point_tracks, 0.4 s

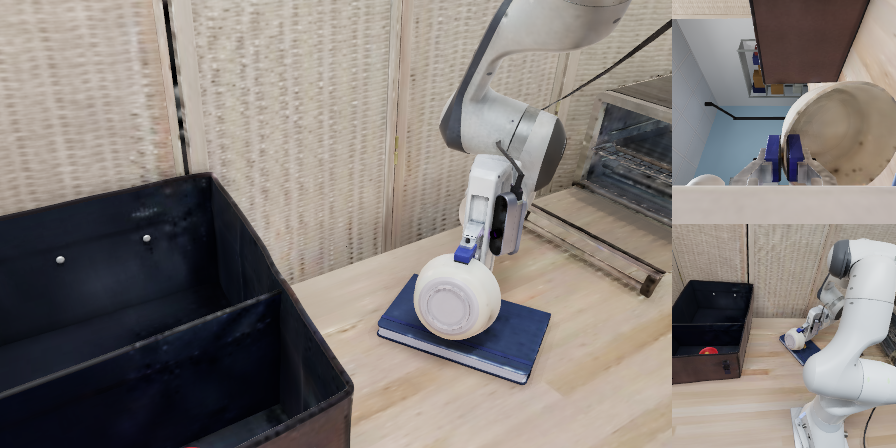R 160 45 761, -45 44 -78, 0 87 49, 4. Camera 559, 0 -87 -50
0: (487.6, 218.8, 0.854)
1: (463.8, 251.9, 0.755)
2: (461.9, 267.8, 0.766)

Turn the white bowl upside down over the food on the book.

0: (487.1, 225.9, 0.859)
1: (463.4, 260.7, 0.760)
2: (461.8, 273.9, 0.770)
